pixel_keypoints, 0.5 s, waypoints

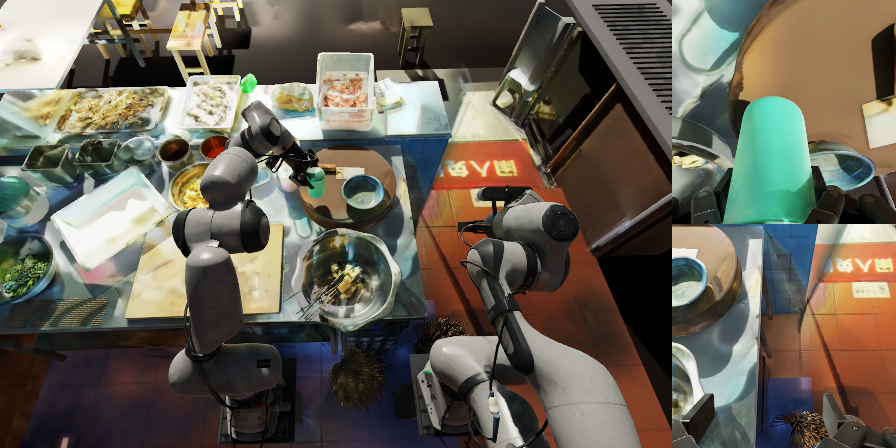R 399 9 983, -2 2 100, 100 0 2, 89. L -75 -161 1301, 56 60 57, 41 -80 43, 65. Camera 1249, 0 -50 -87

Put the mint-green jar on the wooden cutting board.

L461398492484426485479440497
